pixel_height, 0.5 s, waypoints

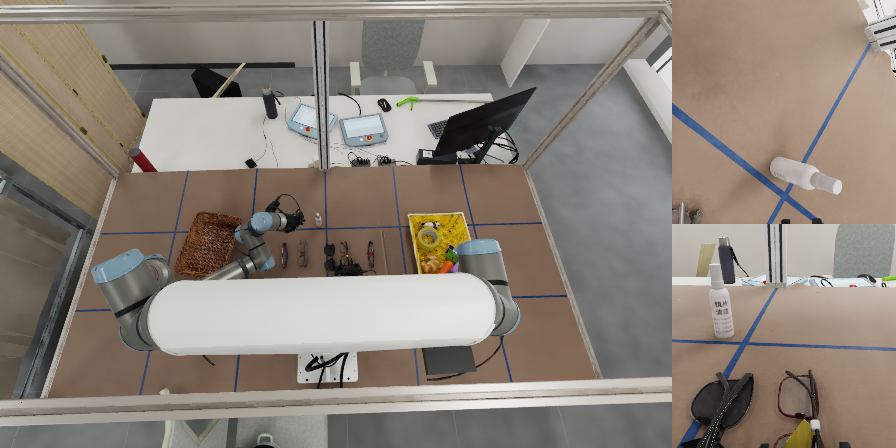R 65 1569 572, -12 43 90, 99 0 13, 51. L -154 1420 722, 46 79 41, 59 -61 53, 18. Camera 1585, 1 89 45, 100 -1 0

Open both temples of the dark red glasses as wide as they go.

R346260032500500500449 L302221165500500500499
